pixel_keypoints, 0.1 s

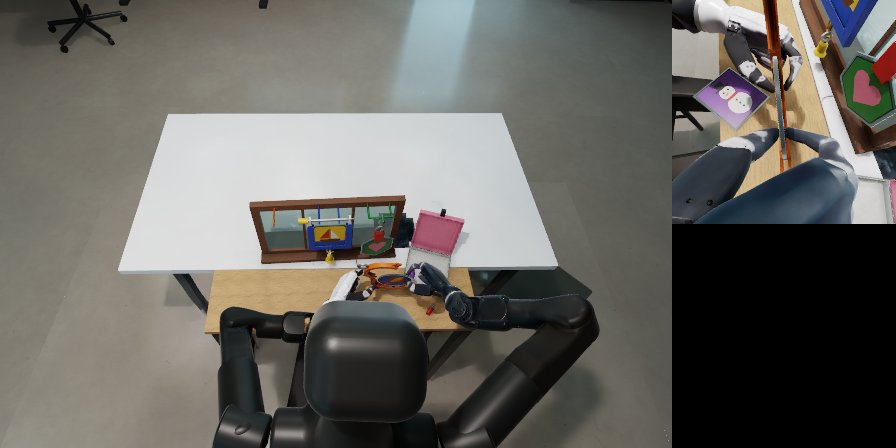R 196 157 1137, -74 20 64, 15 -88 45, 3, tips 1 96 165, 2 126 177, -12 97 120, -32 101 120, -51 103 118. L 117 178 1190, 95 8 31, -7 -89 45, 12, tips -13 114 154, -13 153 160, 5 116 106, 20 117 104, 41 119 104. Camera 1200, 1 -56 -83

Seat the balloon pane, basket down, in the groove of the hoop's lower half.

R604576508565587509566580506t500500500i500500500 L501586500538583498539593502t500499500i500500500m500500500
